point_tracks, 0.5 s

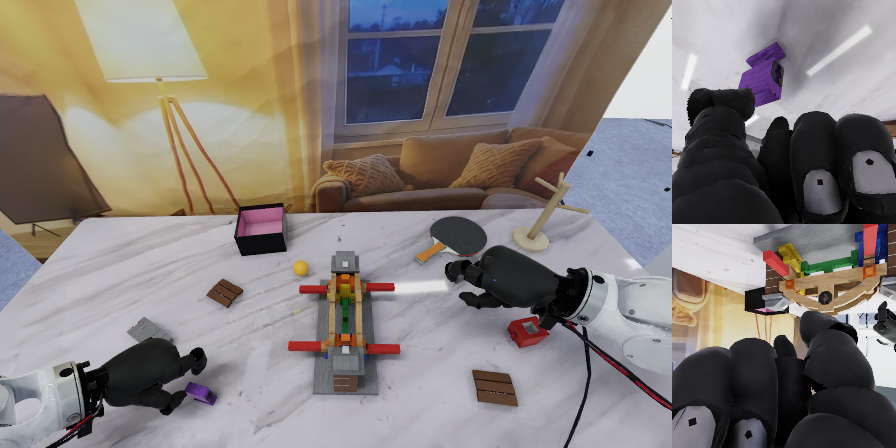R 208 108 494, -61 50 62, 38 86 -33, 18, tips -52 -117 189, -41 -142 197, -50 -116 104, -25 -109 113, -14 -106 107. L -256 276 504, 51 69 51, 25 -69 68, 26, tips -20 121 207, -8 143 207, -23 116 122, -2 109 119, 11 106 112. Camera 619, -2 -72 -69
0: (529.7, 256.8, 0.420)
1: (452.3, 277.0, 0.500)
2: (463.8, 297.7, 0.488)
3: (-0.052, -0.117, 0.189)
4: (-0.041, -0.142, 0.197)
5: (-0.050, -0.116, 0.104)
6: (-0.025, -0.109, 0.113)
7: (-0.014, -0.106, 0.107)
10: (128.1, 350.3, 0.442)
11: (196.1, 369.3, 0.519)
12: (180.4, 397.2, 0.488)
13: (-0.020, 0.121, 0.207)
14: (-0.008, 0.143, 0.207)
15: (-0.023, 0.116, 0.122)
16: (-0.002, 0.109, 0.119)
17: (0.011, 0.106, 0.112)

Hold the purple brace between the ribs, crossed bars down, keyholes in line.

0: (529.7, 256.9, 0.420)
1: (451.9, 276.4, 0.500)
2: (464.0, 298.4, 0.487)
4: (-0.041, -0.141, 0.197)
10: (139.9, 357.4, 0.453)
11: (205.3, 374.3, 0.531)
12: (189.2, 404.1, 0.497)
13: (-0.020, 0.122, 0.207)
17: (0.011, 0.106, 0.111)
